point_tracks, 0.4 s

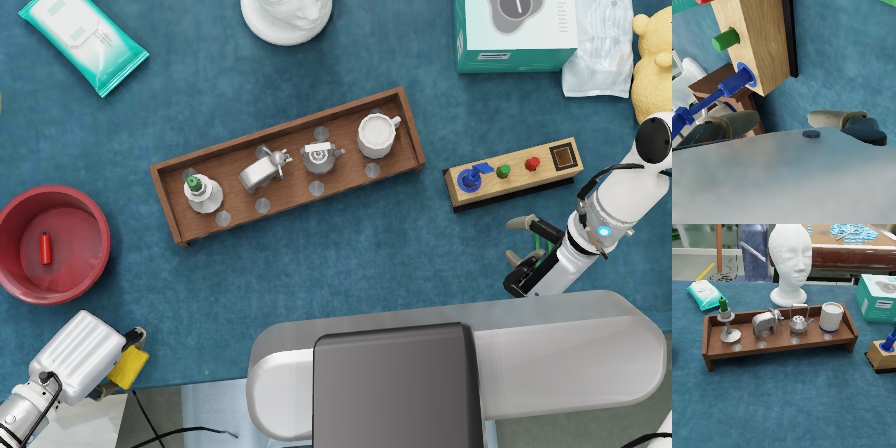R 243 23 1020, -52 -43 74, 7 84 54, 38, tips -6 69 132, -6 130 138, -14 89 82, -31 89 77, -50 95 73. L -293 195 1024, 23 28 93, 52 -84 13, 55, tips -6 56 131, -5 132 138, 6 83 82, 24 84 76, 43 90 74. Camera 1111, 0 -15 -99
0: (577.3, 283.7, 0.932)
1: (512.8, 223.5, 1.005)
2: (510.3, 257.9, 1.036)
3: (-0.006, 0.069, 0.132)
4: (-0.006, 0.130, 0.138)
5: (-0.014, 0.089, 0.082)
6: (-0.031, 0.089, 0.077)
7: (-0.050, 0.095, 0.073)
10: (76.9, 354.1, 0.912)
11: (139.8, 341.0, 1.029)
12: (109.7, 387.7, 1.019)
13: (-0.006, 0.056, 0.131)
14: (-0.005, 0.132, 0.138)
15: (0.006, 0.083, 0.082)
16: (0.024, 0.084, 0.076)
17: (0.043, 0.090, 0.074)

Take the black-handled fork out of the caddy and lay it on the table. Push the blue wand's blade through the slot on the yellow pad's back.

0: (559.3, 289.5, 0.947)
1: (509.0, 214.2, 1.005)
2: (492.4, 250.3, 1.042)
10: (76.9, 354.0, 0.912)
11: (130.3, 355.6, 1.025)
12: (119.2, 372.8, 1.022)
